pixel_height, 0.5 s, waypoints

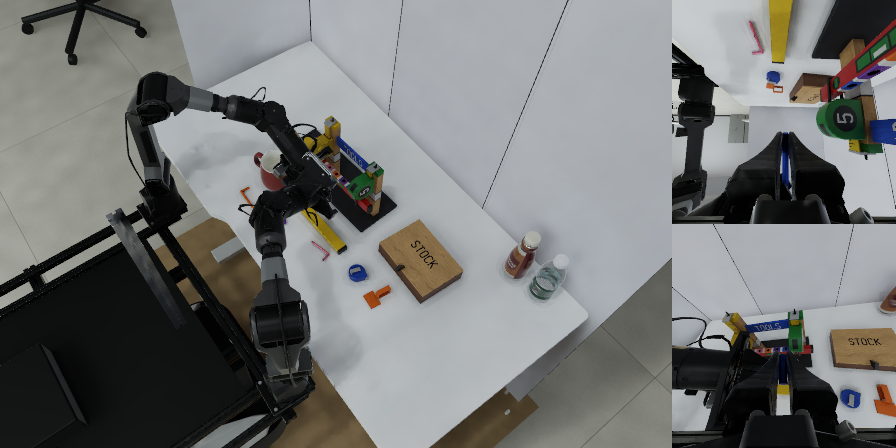R -9 1052 754, 55 49 67, 67 22 -71, 9. L -21 1113 777, 60 48 -64, 73 0 69, 7. Camera 1291, 0 85 52, 100 0 0

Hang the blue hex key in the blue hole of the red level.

R329183240500500500491 L324191177500500500511
